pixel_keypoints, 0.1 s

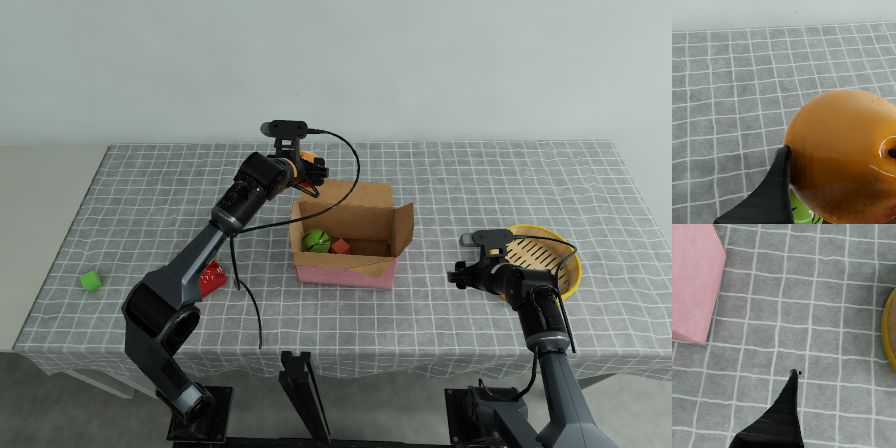R 291 98 838, -1 0 100, 100 -5 1, 60. L -72 -118 850, 21 -15 97, 98 9 -20, 73. Camera 939, -2 -57 -82

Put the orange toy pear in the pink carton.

R659581500615570500656567500 L463424494502429491466420495
